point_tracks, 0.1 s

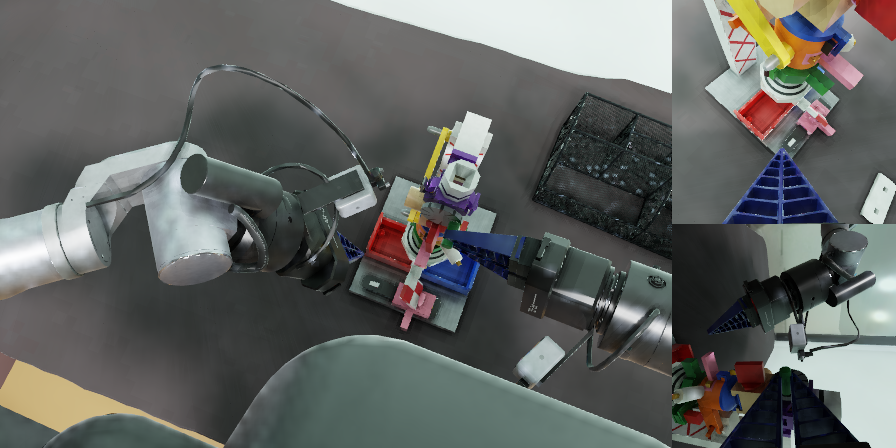R 119 17 676, -90 -29 32, -20 -39 -90, 11. L 27 37 824, 63 16 76, 34 82 -46, 0. Camera 892, 0 -33 -95
0: (572.6, 277.1, 0.637)
1: (453.5, 245.7, 0.689)
2: (452.4, 234.6, 0.662)
10: (291.7, 240.3, 0.733)
11: (360.6, 260.4, 0.819)
12: (354.8, 246.8, 0.829)

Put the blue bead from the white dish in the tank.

0: (569.7, 278.1, 0.642)
1: (451.6, 246.3, 0.693)
2: (450.6, 236.7, 0.669)
10: (291.6, 240.4, 0.733)
11: (360.4, 260.4, 0.819)
12: (354.7, 246.8, 0.829)
